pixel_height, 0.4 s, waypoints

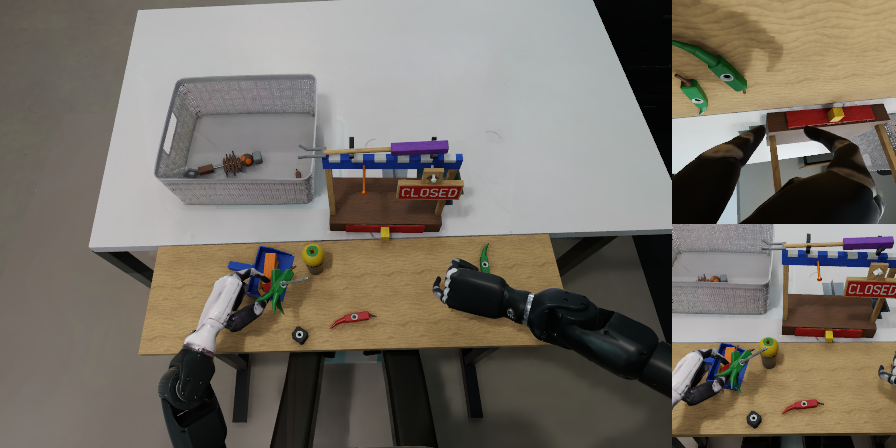R 182 785 276, -17 73 66, -99 -14 -10, 32, tips 2 88 167, 2 139 186, -10 96 122, -27 101 119, -48 106 117. L -158 767 260, 79 49 36, -22 -33 92, 15, tips -4 107 162, -3 144 171, 7 109 114, 24 112 115, 42 111 114. Camera 862, -4 89 45, 100 4 0

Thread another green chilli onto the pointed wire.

R465284052509500491506t500500500i500500500r500500500 L271287096500501500485t500499500i500499500
